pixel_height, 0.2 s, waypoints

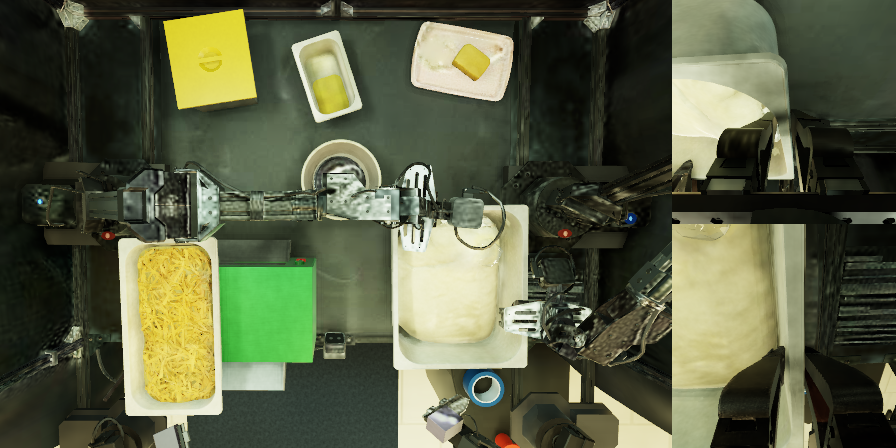R 370 735 -203, 1 100 1, 100 -1 -1, 10. L 187 738 -6, 51 86 -4, 5 1 100, 10. Camera 871, 0 100 -5, 100 0 0

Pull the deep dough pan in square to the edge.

R519299135501503500490 L431190134501496499490
